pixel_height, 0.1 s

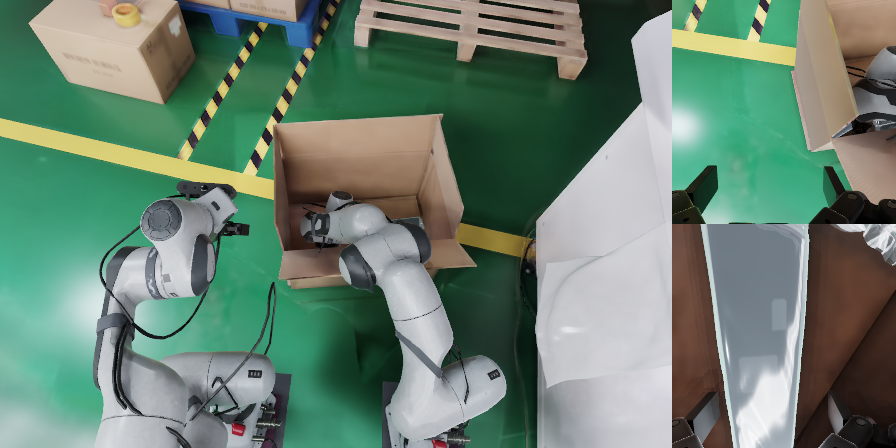R -26 1421 642, -17 93 -32, 48 -20 -85, 88. L -271 883 499, 4 89 46, 100 0 -8, 88. Camera 1464, 1 86 50, 100 -1 0

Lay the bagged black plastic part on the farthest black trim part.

R323264033502501502499
